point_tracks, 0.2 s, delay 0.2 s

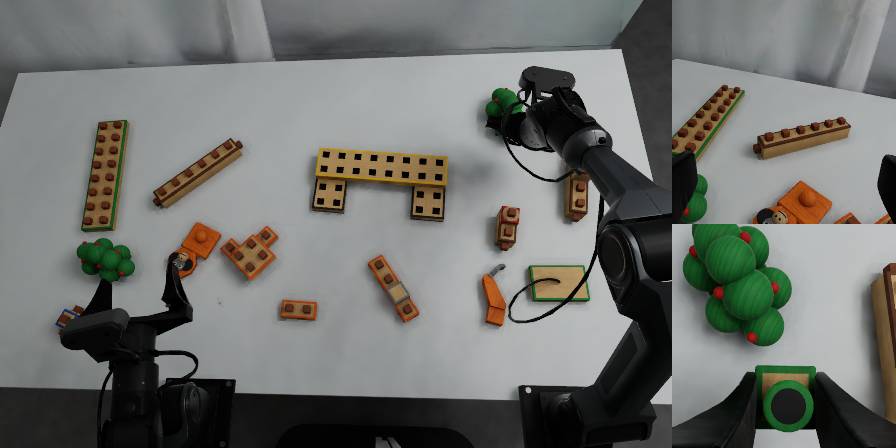R 350 -160 866, 22 -7 97, 95 25 -20, 30. L -295 87 718, -15 -81 56, 97 -24 -8, 100. Camera 869, -8 -37 -93
0: (542.8, 126.7, 0.750)
1: (515.4, 132.5, 0.871)
2: (544.1, 138.3, 0.861)
10: (131.8, 359.9, 0.650)
11: (176.4, 272.8, 0.713)
12: (101.6, 291.2, 0.722)

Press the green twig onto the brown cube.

0: (585.8, 138.0, 0.722)
1: (558.2, 144.3, 0.842)
2: (570.1, 146.6, 0.838)
